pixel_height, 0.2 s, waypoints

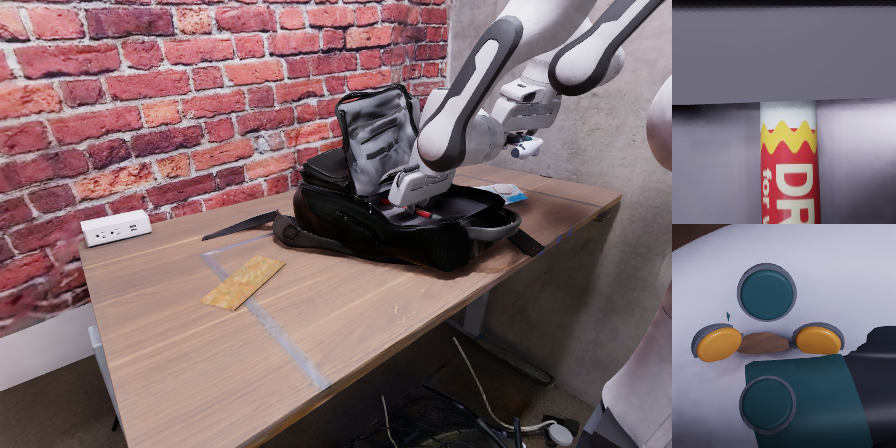R 467 166 928, -11 97 24, -91 0 -42, 67. L 194 309 800, -14 98 15, 75 0 66, 16. Camera 377, 0 40 92, 100 0 0

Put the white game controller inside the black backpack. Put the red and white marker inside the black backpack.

R514141210500500500494 L416209068500500500524
